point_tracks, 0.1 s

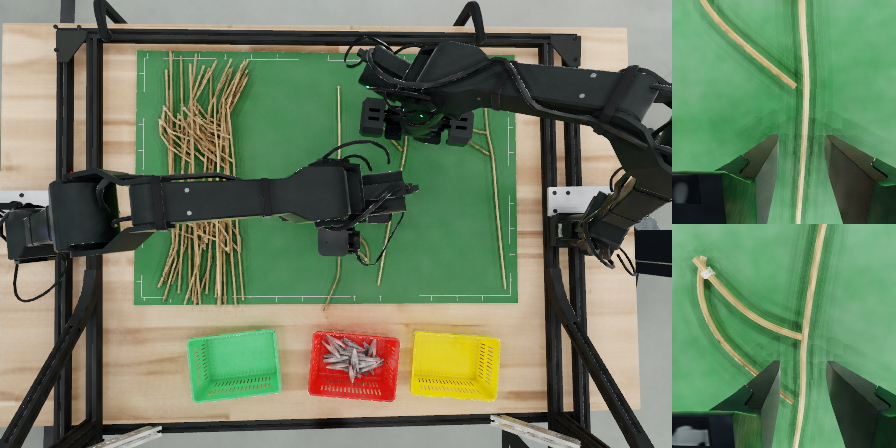R 136 -168 684, 1 3 100, 99 11 -2, 24. L 4 -35 676, 7 1 100, -100 -2 7, 24. Camera 703, 3 -3 -100
0: (422.0, 113.6, 0.564)
1: (396.0, 133.8, 0.685)
2: (419.3, 136.3, 0.684)
10: (333.1, 200.9, 0.556)
11: (326.4, 205.3, 0.677)
12: (349.8, 205.7, 0.674)

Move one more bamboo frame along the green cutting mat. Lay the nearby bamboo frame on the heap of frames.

0: (420.7, 114.9, 0.572)
1: (395.7, 134.4, 0.692)
2: (418.5, 136.9, 0.691)
10: (333.0, 200.9, 0.563)
11: (326.4, 205.3, 0.685)
12: (349.5, 205.8, 0.682)
